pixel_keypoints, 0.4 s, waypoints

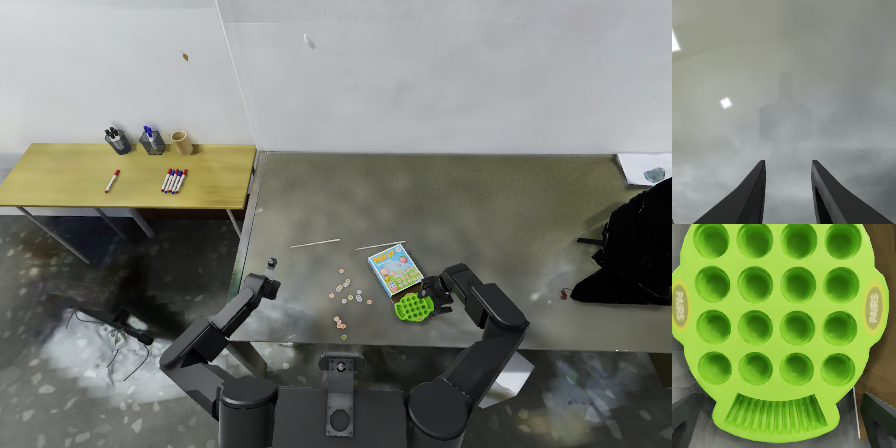R 356 299 1374, -31 61 73, -30 -79 53, 99. L -245 250 1345, 10 32 94, 95 23 -18, 28. Camera 1330, -2 -56 -83

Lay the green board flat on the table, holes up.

R609594500596627511589605489 L426592500442603499429595501
